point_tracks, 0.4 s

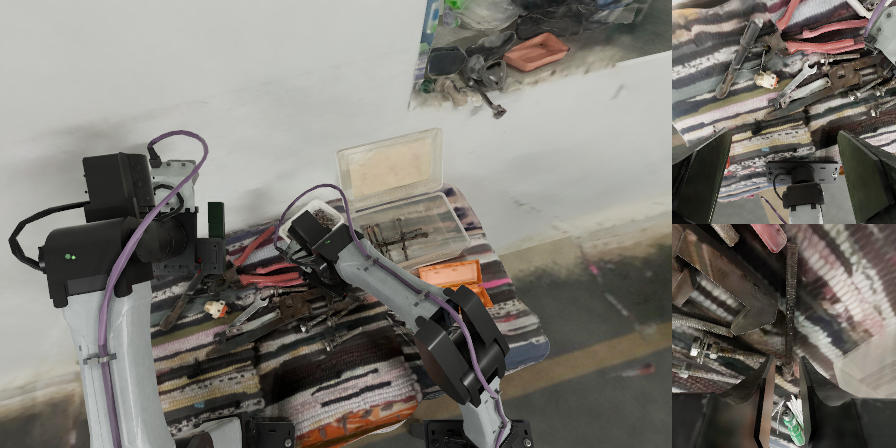R 16 142 857, -7 34 94, 48 -81 33, 20. L -228 51 611, 1 -5 100, 100 2 0, 87. Camera 875, -1 -44 -90
0: (348.7, 276.4, 0.745)
1: (338.9, 295.9, 0.851)
2: (347.4, 280.3, 0.864)
10: (156.5, 268.4, 0.491)
11: (225.9, 256.6, 0.611)
12: (158.4, 255.4, 0.611)

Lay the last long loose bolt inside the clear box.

0: (348.1, 278.5, 0.756)
1: (338.1, 295.3, 0.864)
2: (346.7, 280.2, 0.876)
10: (156.5, 268.5, 0.491)
11: (226.0, 256.6, 0.610)
12: (158.5, 255.4, 0.611)
